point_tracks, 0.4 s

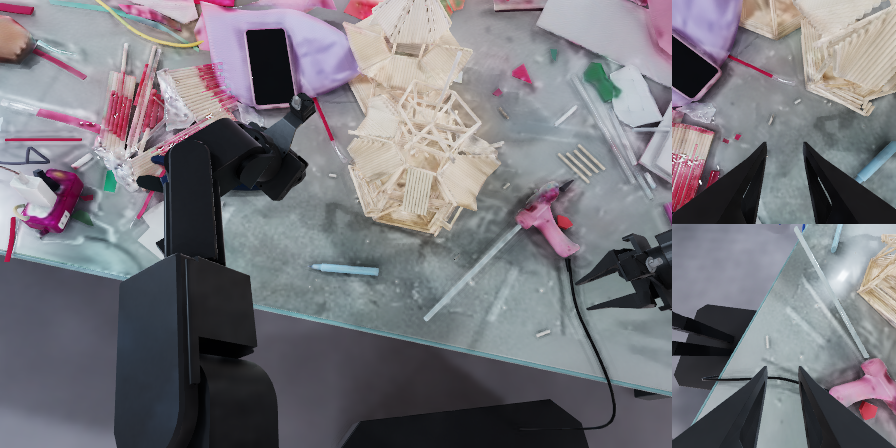R 363 100 661, -64 44 63, -23 -89 39, 34. L -72 -86 721, 32 1 95, 72 64 -25, 42. Camera 699, 5 -43 -90
0: (683.7, 260.8, 0.585)
1: (599.0, 312.3, 0.650)
2: (582.0, 276.2, 0.671)
10: (252.1, 157.4, 0.607)
11: (303.8, 180.9, 0.713)
12: (276.1, 156.6, 0.729)

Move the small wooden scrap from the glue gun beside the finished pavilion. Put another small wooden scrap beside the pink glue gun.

0: (651.5, 290.3, 0.604)
1: (576.2, 342.5, 0.665)
2: (557.0, 306.4, 0.687)
10: (260.0, 152.6, 0.661)
11: (306.8, 174.6, 0.768)
12: (279.9, 153.3, 0.783)
